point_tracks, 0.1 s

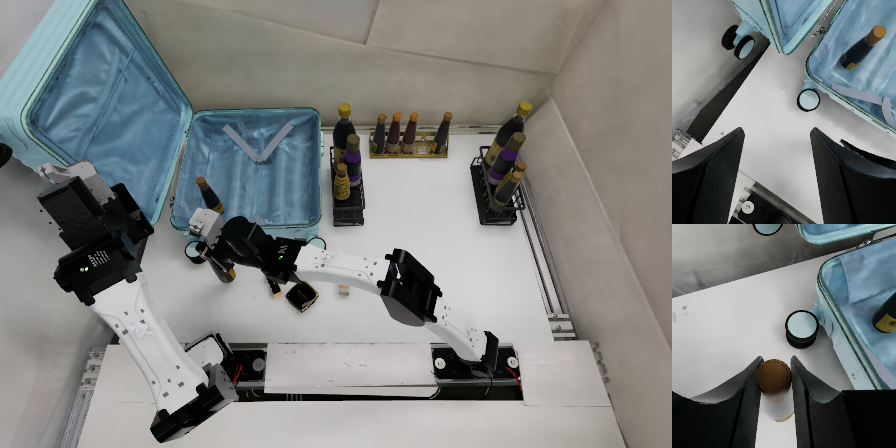R -306 64 862, -90 -11 41, 32 -82 48, 23. L -408 7 701, -44 -30 84, 84 -48 27, 55. Camera 953, -1 -50 -87
0: (246.9, 259.0, 0.813)
1: (201.3, 259.1, 0.852)
2: (210.3, 243.5, 0.872)
10: (119.6, 250.4, 0.600)
11: (142.0, 218.4, 0.711)
12: (103.4, 237.2, 0.691)

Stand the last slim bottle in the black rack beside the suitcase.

0: (245.4, 255.9, 0.798)
1: (200.2, 250.6, 0.838)
2: (204.5, 243.2, 0.848)
10: (119.7, 250.3, 0.600)
11: (142.1, 218.4, 0.711)
12: (103.4, 237.2, 0.691)
